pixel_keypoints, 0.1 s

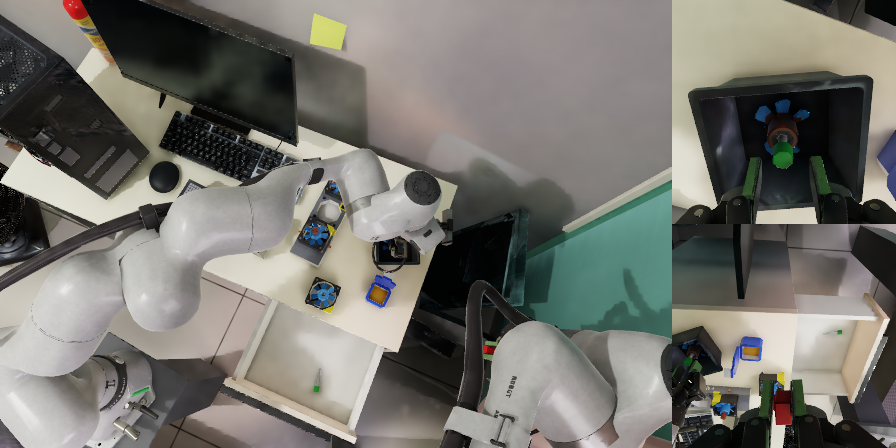R 285 231 789, -26 20 95, -30 91 -28, 12. L 148 38 1106, -2 30 95, -5 95 -30, 35. Camera 1147, 1 -29 -96

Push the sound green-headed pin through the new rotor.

R702699500657682498655699502 L568502513561540511561505512
